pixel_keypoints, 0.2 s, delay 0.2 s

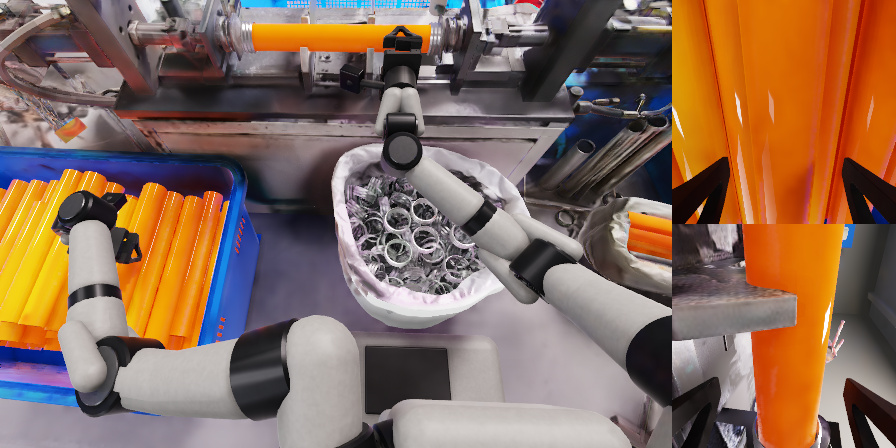R 122 -341 694, 6 -85 52, -3 -52 -85, 77. L -475 70 788, 2 41 91, 99 8 -6, 71. Camera 1131, -3 -40 -92

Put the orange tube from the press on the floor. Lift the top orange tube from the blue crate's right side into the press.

R561284523556259518562194528 L266524553317555546282550546
